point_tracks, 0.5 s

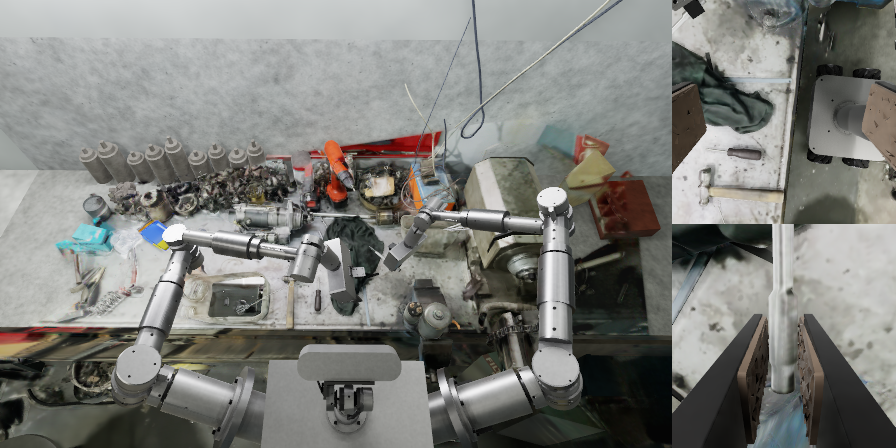R 214 149 1413, -14 53 84, 73 -51 45, 13. L 54 178 1132, 36 46 81, 10 84 -53, 77. Camera 1373, 0 -56 -83
0: (405.3, 249.6, 1.312)
1: (392.5, 268.1, 1.405)
2: (398.6, 262.9, 1.420)
10: (340.0, 270.8, 1.035)
11: (357.0, 302.0, 1.106)
12: (352.8, 270.7, 1.157)

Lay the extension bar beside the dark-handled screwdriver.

0: (364.2, 268.3, 1.272)
1: (355.6, 281.7, 1.375)
2: (360.7, 279.8, 1.380)
10: (285.9, 269.0, 1.073)
11: (310.0, 297.3, 1.143)
12: (305.6, 267.3, 1.195)
